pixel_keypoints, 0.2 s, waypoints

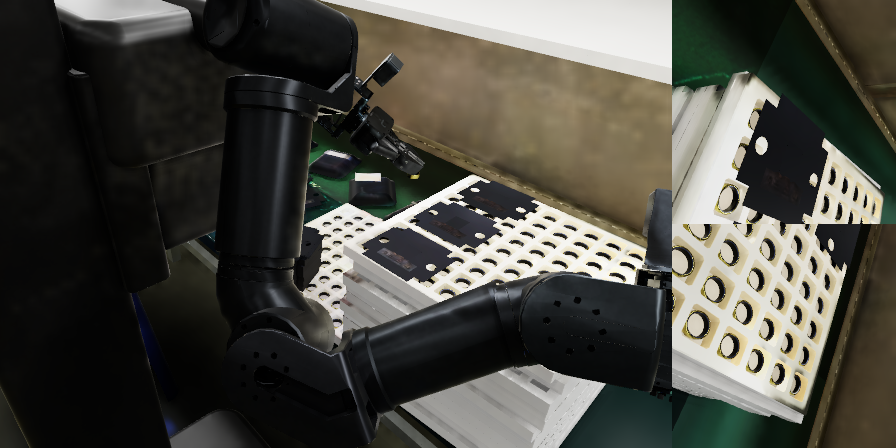R 338 102 661, 27 6 96, 94 20 -27, 107. L 141 -108 1012, 78 62 12, -29 52 -80, 6. Camera 707, 0 -84 -54

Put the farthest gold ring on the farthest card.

L540336454591408447595396453
